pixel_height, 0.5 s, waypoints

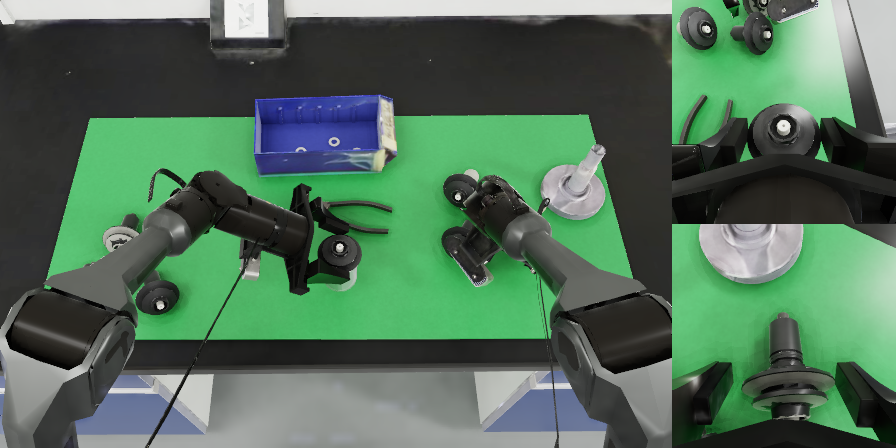R 284 818 440, 43 87 26, 50 1 -87, 81. L -4 757 386, 76 65 0, 0 0 -100, 65. Camera 849, -1 87 50, 100 1 0

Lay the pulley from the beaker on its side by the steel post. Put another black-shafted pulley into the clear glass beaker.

R521239031499500500501 L340252093499501500517
